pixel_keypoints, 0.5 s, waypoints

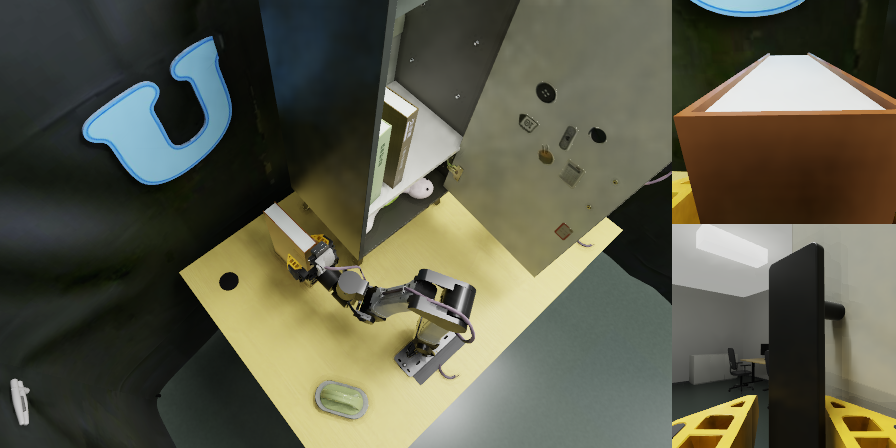R 562 -71 869, -6 57 -82, -100 -7 3, 29. L -89 65 1151, -69 -68 26, 72 -61 31, 73. Camera 1264, 0 -45 -89

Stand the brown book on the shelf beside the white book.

R755406500794448500766445500 L498585500471531492462541509
